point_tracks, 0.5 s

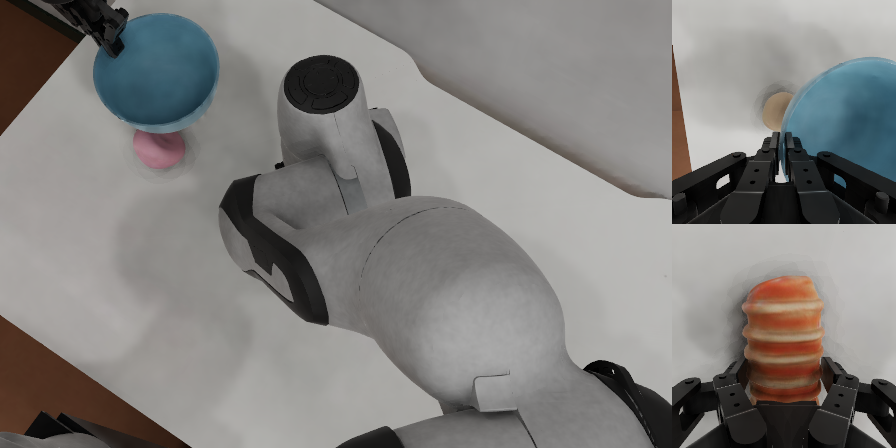R -15 -19 1052, -1 33 94, 29 90 -32, 63. L -274 -220 985, 18 43 88, 82 43 -38, 5. Camera 1010, 0 -32 -95
0: (323.2, 172.5, 0.938)
1: (315.0, 180.4, 1.065)
2: (333.5, 238.4, 1.038)
10: (60.7, -28.9, 0.879)
11: (115.9, 44.8, 0.980)
12: (101.1, 37.6, 0.990)

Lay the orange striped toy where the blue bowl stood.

0: (323.3, 167.8, 0.937)
1: (312.6, 168.1, 1.067)
2: (335.9, 241.4, 1.034)
10: (60.1, -28.8, 0.879)
11: (114.0, 44.0, 0.981)
12: (101.9, 38.2, 0.989)
